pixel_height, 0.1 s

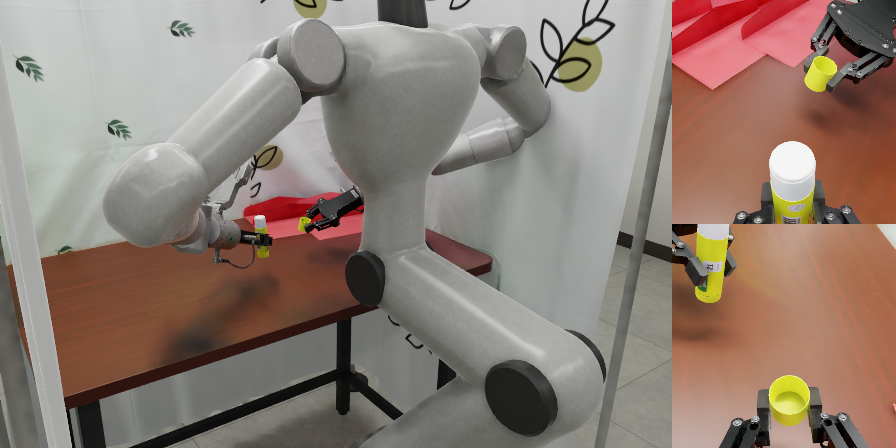R -61 488 1348, -87 41 -28, -40 -26 88, 24. L -156 486 1230, 36 41 84, 93 -7 -37, 24. Camera 577, 0 34 94, 100 -1 0

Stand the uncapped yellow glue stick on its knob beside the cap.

R312236061484506485476 L261252069502499507476
